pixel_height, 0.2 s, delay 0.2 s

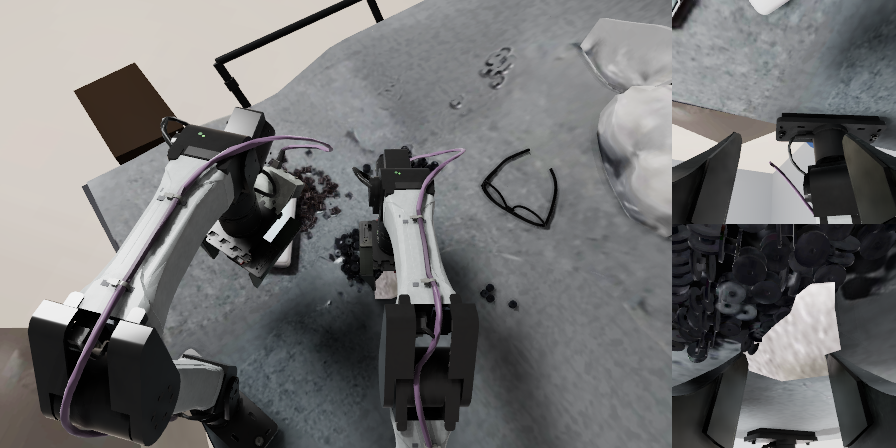R 102 798 264, 6 100 -7, 100 -6 0, 65. L -151 672 251, 0 100 -2, 83 -1 -56, 82. Camera 814, 0 90 43, 100 0 0

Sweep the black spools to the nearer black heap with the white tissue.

R413272107497491503495 L238263142
